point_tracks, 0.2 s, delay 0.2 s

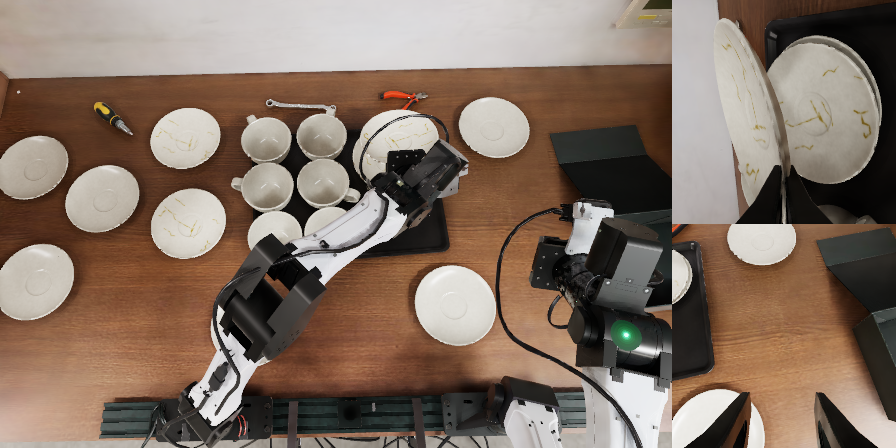R 335 33 707, 15 -35 92, 99 13 -11, 35. L 125 -114 890, 2 -43 90, 7 90 43, 3. Camera 920, -1 -35 -94
0: (582.5, 282.3, 0.596)
1: (536.8, 243.0, 0.710)
2: (574.5, 248.0, 0.704)
10: (408.7, 187.5, 0.782)
11: (401.2, 170.6, 0.895)
12: (401.1, 159.0, 0.885)

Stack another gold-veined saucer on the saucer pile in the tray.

0: (582.6, 282.2, 0.596)
1: (536.7, 243.0, 0.710)
2: (574.5, 248.1, 0.704)
10: (407.5, 192.8, 0.814)
11: (398.1, 177.3, 0.928)
12: (398.3, 167.6, 0.920)
